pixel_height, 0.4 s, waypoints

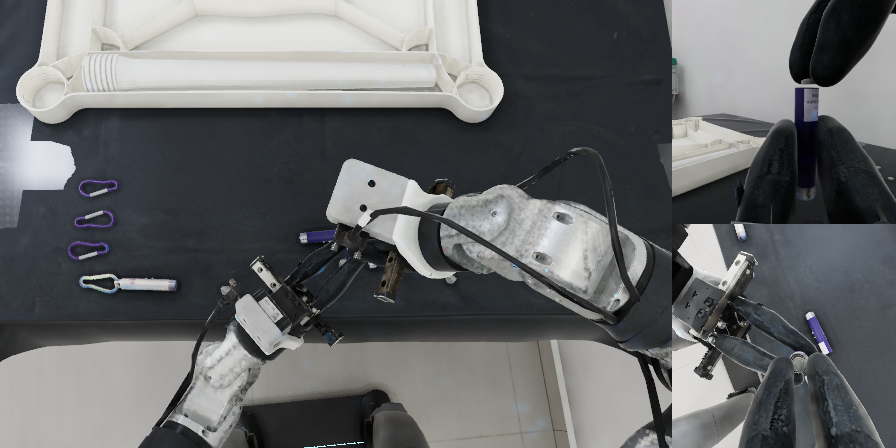R 38 550 133, -54 82 16, 30 1 95, 8. L 28 586 131, 70 -36 62, 66 -1 -75, 11. Camera 719, 3 96 26, 100 -3 0

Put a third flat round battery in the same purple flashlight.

R359241169502500499497 L348253134500500500489
